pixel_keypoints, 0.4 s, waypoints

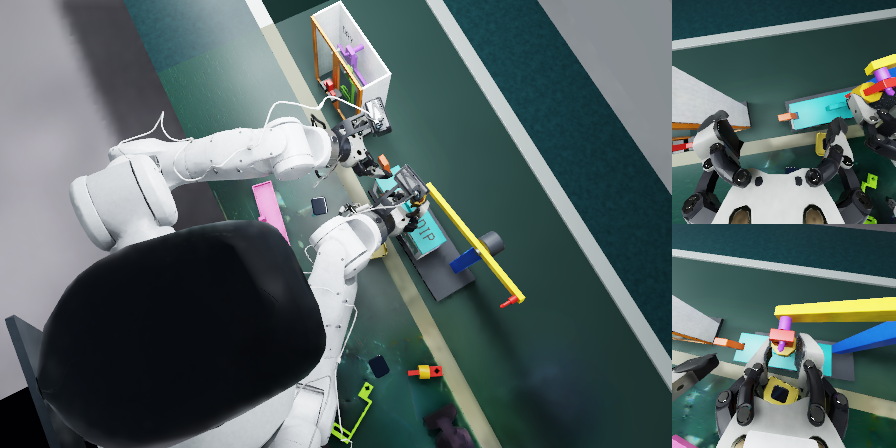R 173 -52 1067, 68 -41 61, 62 76 -18, 32. L 97 -164 1075, 76 -11 64, 32 92 -22, 120. Camera 1213, 0 -23 -97

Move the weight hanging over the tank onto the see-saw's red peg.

R543499495574460493581471498
